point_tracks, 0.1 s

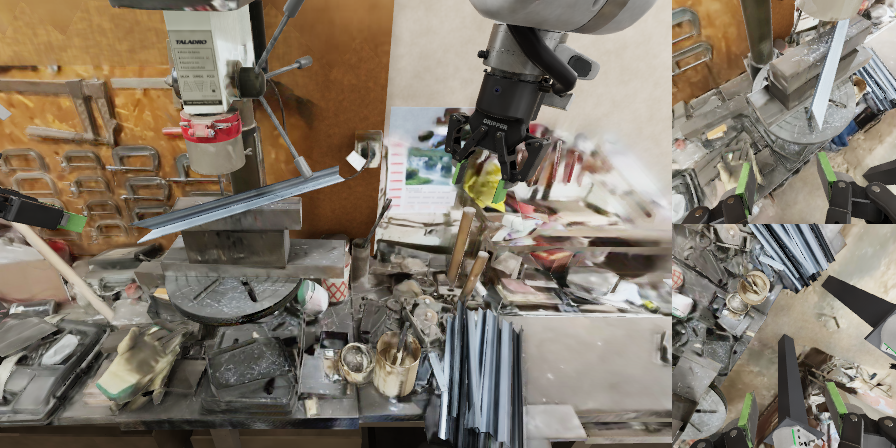R 214 -53 584, -12 86 50, 66 45 -61, 65. L -384 -8 549, 42 24 88, 85 23 -47, 61. Camera 893, 1 -82 -57
0: (503.9, 108.8, 0.524)
1: (453.5, 178.1, 0.610)
2: (503.3, 200.2, 0.558)
10: (-41.6, 191.4, 0.444)
11: (81.4, 224.6, 0.530)
12: (51.6, 212.2, 0.568)

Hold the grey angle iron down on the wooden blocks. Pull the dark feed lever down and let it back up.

0: (478.0, 101.0, 0.542)
1: (432.0, 171.9, 0.621)
2: (473.2, 191.5, 0.561)
10: (-41.0, 193.4, 0.450)
11: (81.8, 224.3, 0.530)
12: (59.3, 210.0, 0.571)
